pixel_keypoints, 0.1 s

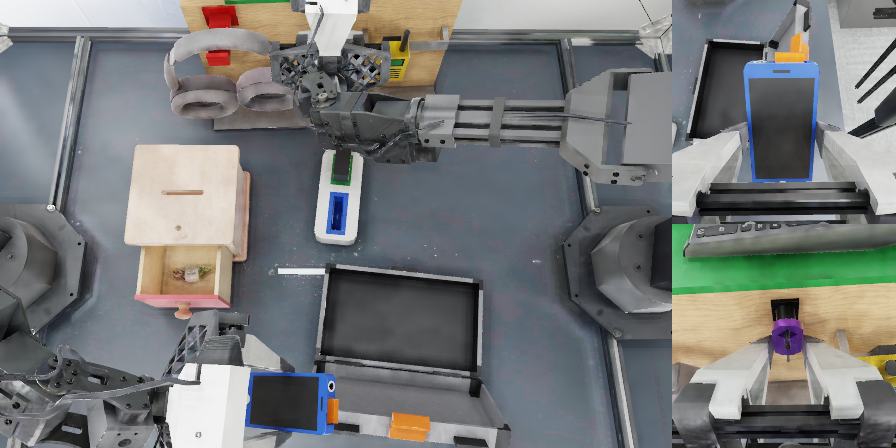R -6 -264 718, 0 -69 72, 100 0 0, 22. L -55 168 488, 73 23 64, -3 95 -30, 52. Camera 792, 1 -30 -96

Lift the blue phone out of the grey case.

R495283500485220501506220501 L322762500439812505443718495
